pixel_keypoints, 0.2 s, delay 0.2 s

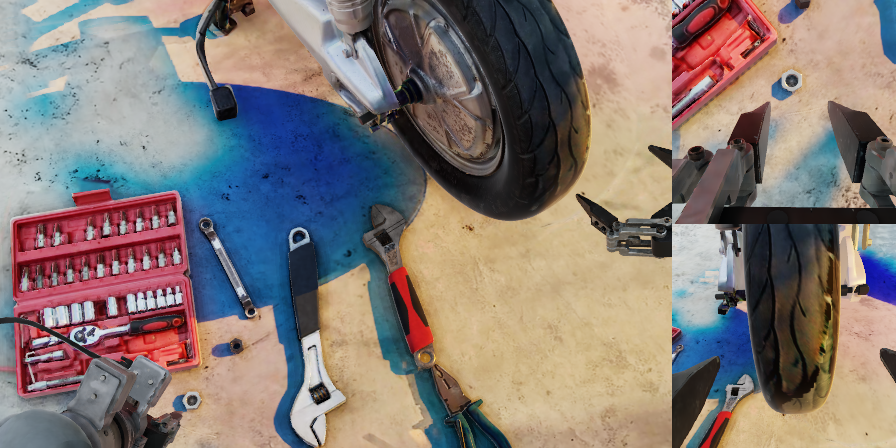R 294 -56 925, -50 -53 68, 83 -51 21, 101. L -210 225 1072, 19 3 98, 88 44 -19, 38. Camera 1191, 0 -39 -92

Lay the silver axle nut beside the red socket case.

R859512500729467499820379500 L286800492351788493308753494
